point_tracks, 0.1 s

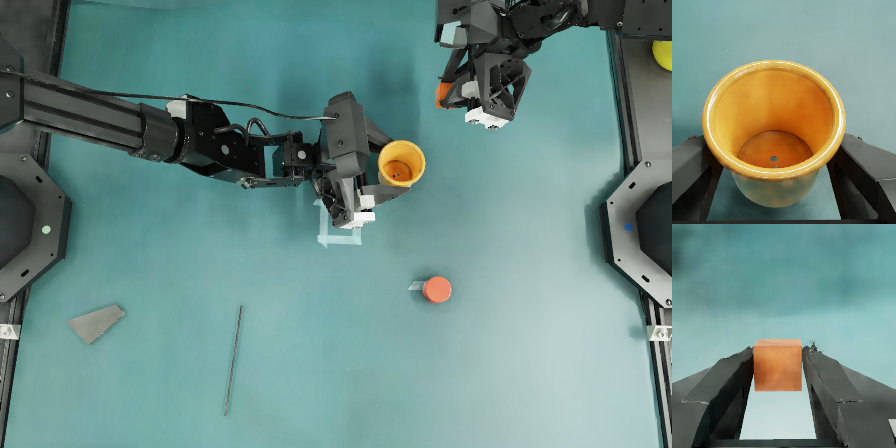R 147 -175 647, -44 19 88, 8 -97 25, 24. L 83 -71 653, 88 0 47, 12 97 -23, 48. Camera 673, 1 -22 -98
0: (517.3, 45.0, 0.542)
1: (447.2, 106.4, 0.642)
2: (447.9, 76.4, 0.653)
10: (316.6, 165.8, 0.597)
11: (402.0, 194.6, 0.646)
12: (394.3, 146.8, 0.661)

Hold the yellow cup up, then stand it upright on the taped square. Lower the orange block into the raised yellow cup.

0: (511.5, 39.2, 0.506)
1: (437.1, 98.1, 0.607)
2: (436.3, 83.5, 0.612)
10: (305.6, 166.2, 0.579)
11: (392.1, 180.4, 0.632)
12: (389.7, 163.3, 0.637)
